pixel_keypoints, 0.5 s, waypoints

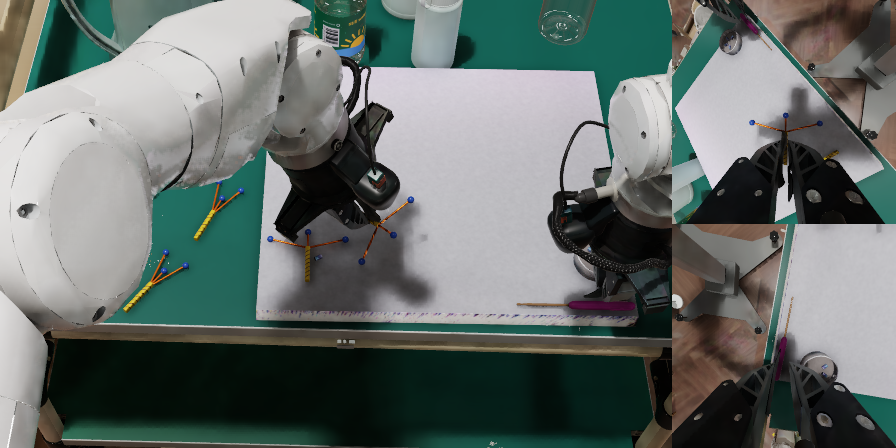R 259 64 952, -1 55 84, -17 -83 54, 19. L 25 -12 951, 31 44 84, -62 77 -17, 4. Camera 870, 1 -56 -83

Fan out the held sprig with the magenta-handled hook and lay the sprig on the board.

R801486496779601503756561496 L501400506518497510534480508
